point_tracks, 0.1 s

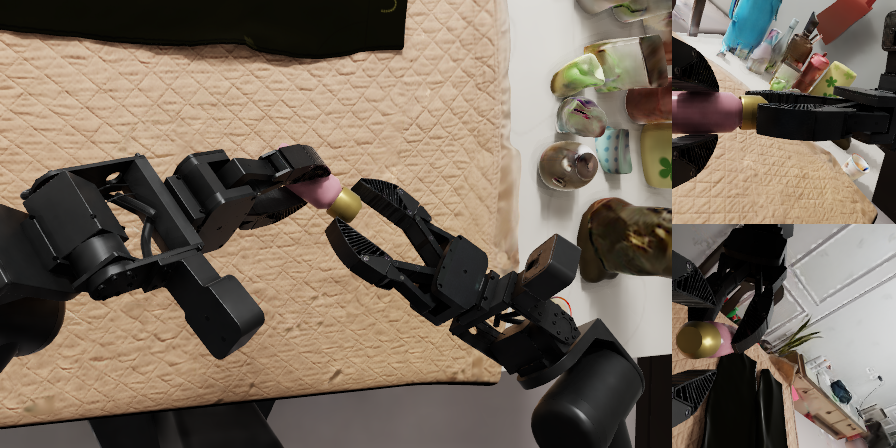R 14 -16 635, -81 -58 -10, 41 -68 61, 56. L -32 -44 629, 63 -21 75, -51 61 60, 38. Camera 870, 37 10 -92
0: (440.9, 274.5, 0.647)
1: (335.0, 233.5, 0.611)
2: (363.7, 185.5, 0.658)
10: (214.2, 202.4, 0.540)
11: (291.6, 199.2, 0.647)
12: (318.9, 162.5, 0.612)

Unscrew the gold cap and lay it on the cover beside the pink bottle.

0: (441.2, 274.3, 0.648)
1: (343.2, 220.6, 0.625)
2: (357.2, 197.1, 0.647)
10: (214.0, 202.1, 0.540)
11: (295.1, 194.2, 0.642)
12: (314.8, 167.6, 0.617)
